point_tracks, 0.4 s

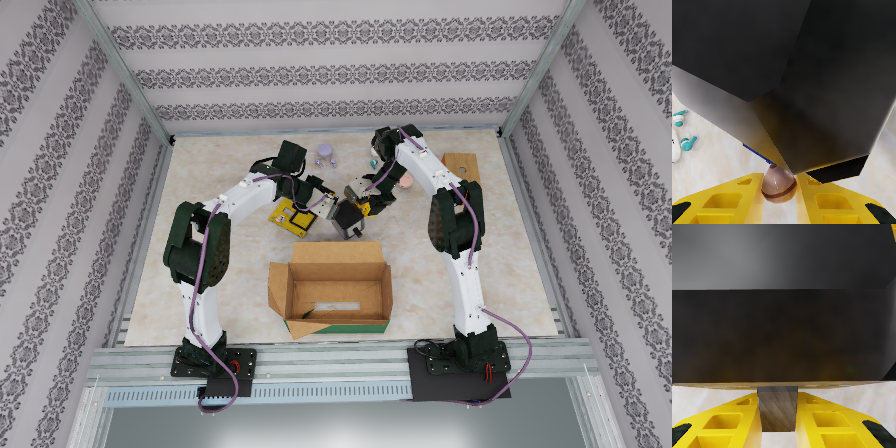R 70 -36 991, -50 68 53, -55 -72 41, 15. L -18 -58 999, 68 23 70, -44 89 13, 15. Camera 956, -1 -49 -87
0: (387.6, 177.4, 0.928)
1: (365.8, 215.4, 0.984)
2: (358.3, 206.2, 0.999)
10: (296.3, 189.9, 0.916)
11: (326.8, 208.7, 1.001)
12: (332.4, 197.1, 0.997)

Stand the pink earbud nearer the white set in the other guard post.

0: (387.7, 177.5, 0.928)
1: (364.2, 213.4, 0.987)
2: (359.9, 208.2, 0.995)
10: (293.8, 184.4, 0.893)
11: (325.2, 203.6, 0.979)
12: (330.5, 192.8, 0.975)
